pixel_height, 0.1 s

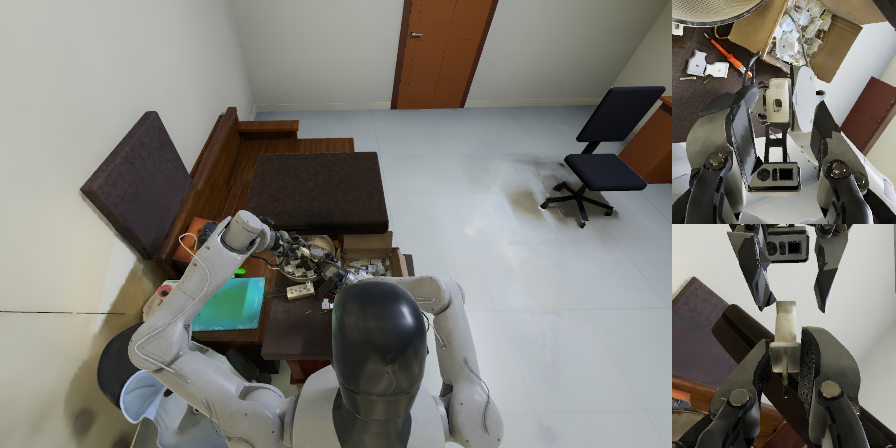R -104 825 588, -78 -56 29, 62 -65 44, 18. L -134 788 590, 53 77 35, 64 -64 43, 32. Camera 1078, -1 75 66, 100 2 0

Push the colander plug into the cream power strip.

R311254254499501501483 L302249282500500500499
